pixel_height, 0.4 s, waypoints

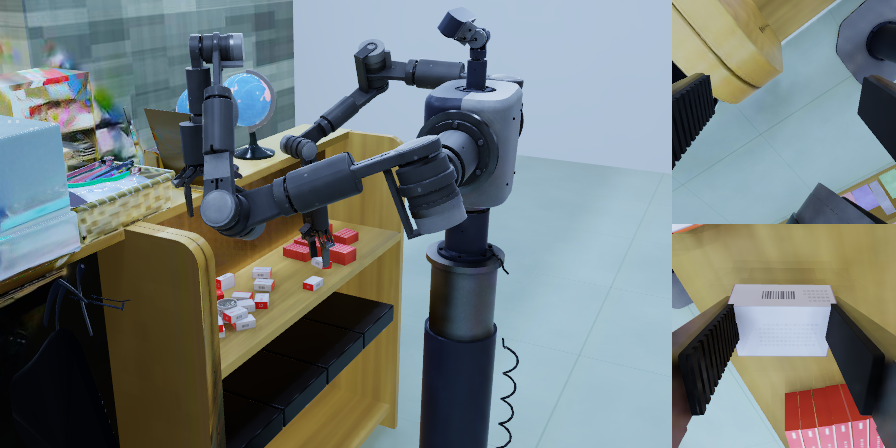R -46 836 1989, 9 99 8, -66 0 75, 45. L -263 512 1474, 2 100 0, 90 -2 43, 74. Camera 883, 0 34 94, 100 0 0

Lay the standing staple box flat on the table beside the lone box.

R328267029518487482489 L210212371500500500500
